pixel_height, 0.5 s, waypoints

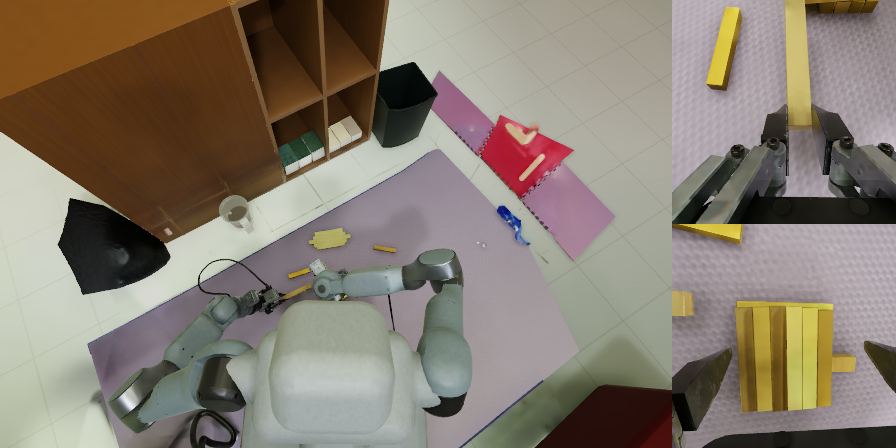R -28 1433 295, 3 97 23, 83 -15 54, 98. L -211 1445 235, 58 77 27, 43 -1 -90, 16. Camera 1505, -1 94 35, 100 1 0

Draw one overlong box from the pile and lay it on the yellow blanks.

R338281071500462515489 L281277065501512500496
